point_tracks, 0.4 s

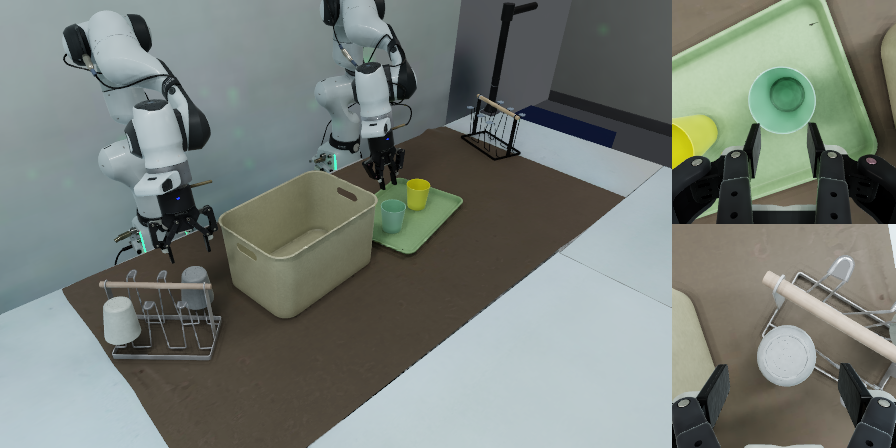R -331 73 1174, 15 93 32, -87 28 -40, 81. L 155 -121 1533, 20 88 43, -85 37 -37, 40. Camera 935, 0 -82 -57
0: (177.6, 206.2, 1.135)
1: (212.3, 249.3, 1.194)
2: (168.8, 262.7, 1.154)
10: (381.7, 145.4, 1.482)
11: (379.9, 186.9, 1.523)
12: (396.2, 180.1, 1.544)

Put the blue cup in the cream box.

0: (176.2, 205.0, 1.137)
1: (210.9, 248.3, 1.195)
2: (167.3, 261.6, 1.154)
10: (374.6, 153.2, 1.481)
11: (374.1, 194.9, 1.518)
12: (390.7, 187.8, 1.539)
